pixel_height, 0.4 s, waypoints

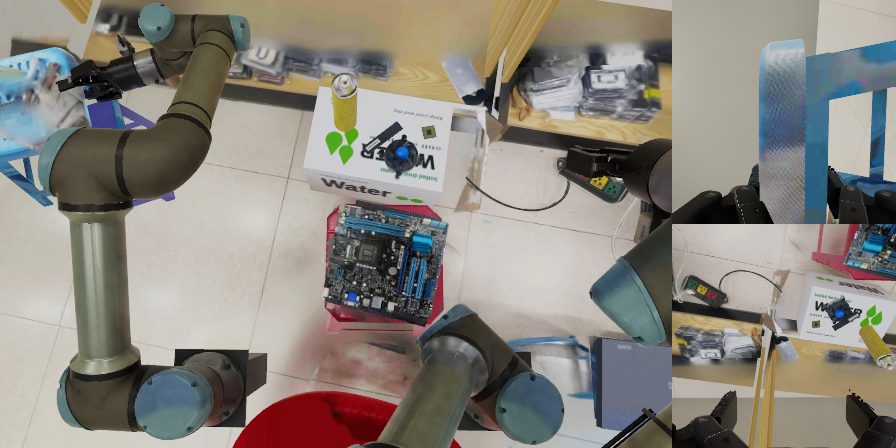R 355 658 234, 0 87 49, -100 0 1, 87. L -664 1014 528, -95 0 -31, 0 100 0, 51. Camera 1524, -4 98 20, 100 4 0

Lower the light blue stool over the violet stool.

L089107430500500500460
